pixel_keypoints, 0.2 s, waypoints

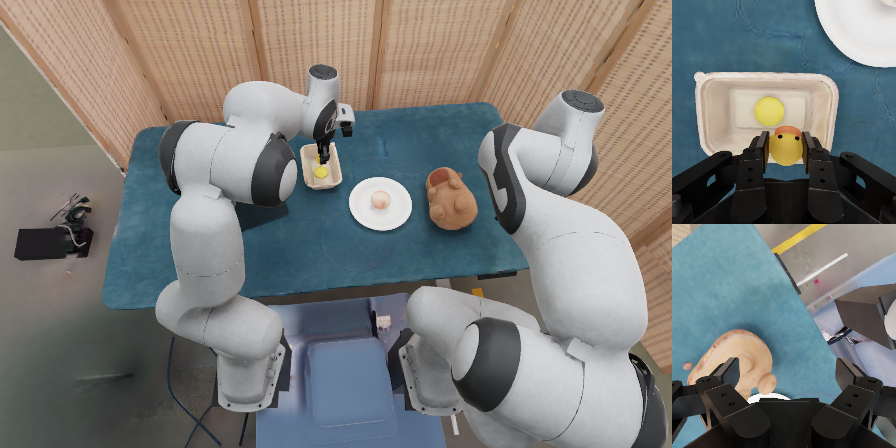R 410 -49 919, -1 48 88, -44 78 -44, 85. L -44 -219 1206, -4 46 89, 17 88 -45, 29. Camera 1086, 1 -48 -88

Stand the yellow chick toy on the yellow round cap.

R689426500672446500662495500 L485357532486398533485391523
